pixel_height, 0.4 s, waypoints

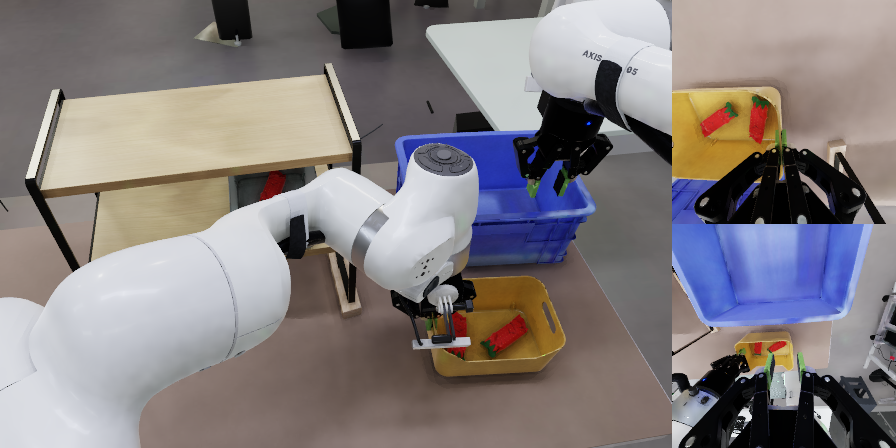R 322 558 603, 0 100 -1, 100 0 6, 39. L 153 734 479, 9 100 0, -99 9 -6, 3. Camera 806, 0 73 69, 100 0 0

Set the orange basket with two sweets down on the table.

R546188247500500500499 L432323064500501500497
